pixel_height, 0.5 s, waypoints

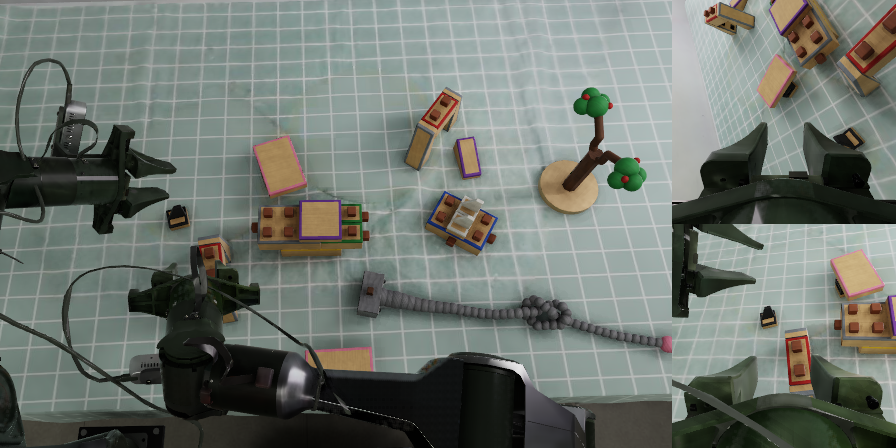R -176 680 212, -22 72 65, 97 20 11, 46. L -236 681 344, 64 68 36, -34 67 -66, 33. Camera 856, 0 93 38, 100 0 0

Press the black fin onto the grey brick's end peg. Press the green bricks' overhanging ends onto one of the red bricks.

R221233211472521521543 L160185138468475490499
